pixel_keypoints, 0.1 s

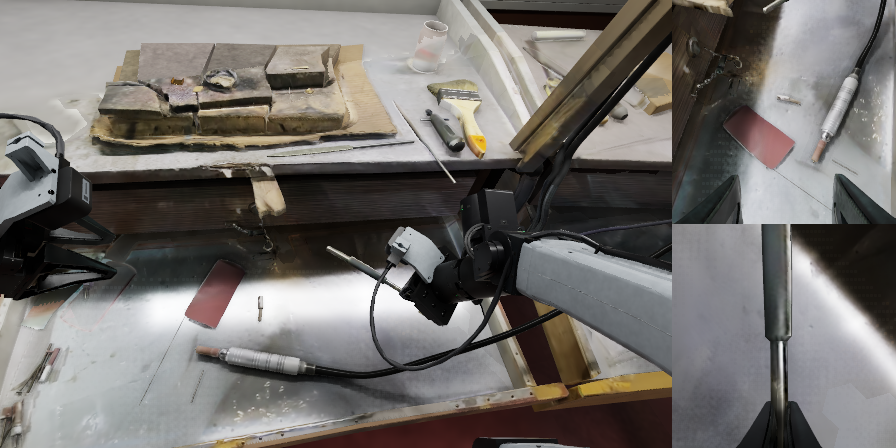R 117 112 593, -45 30 84, 55 -65 52, 7. L -256 31 395, 58 25 77, 36 77 -52, 45. Camera 622, 10 -58 -81

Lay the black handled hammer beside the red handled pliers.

R611574466554606468559591463 L139504510284588497284509506
